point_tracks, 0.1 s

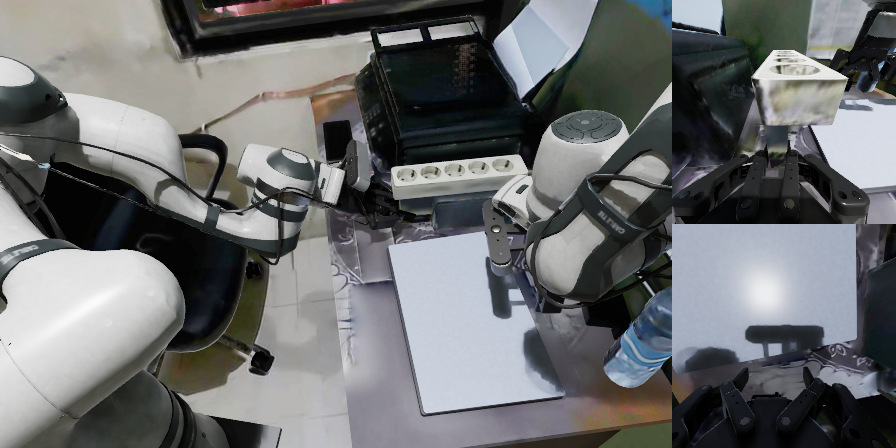R 344 107 753, 19 62 76, 8 -78 62, 89. L 150 -25 913, 92 25 29, 1 74 -67, 27. Camera 704, -9 -66 -75
0: (548.9, 246.0, 0.661)
1: (542.5, 315.4, 0.719)
2: (530.0, 260.0, 0.786)
10: (355.5, 196.3, 0.878)
11: (409.0, 220.2, 0.897)
12: (406.4, 203.9, 0.929)

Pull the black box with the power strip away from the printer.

0: (550.3, 247.8, 0.662)
1: (547.7, 317.2, 0.718)
2: (528.0, 262.3, 0.788)
10: (359.9, 198.8, 0.873)
11: (413.0, 217.5, 0.902)
12: (411.8, 210.4, 0.915)
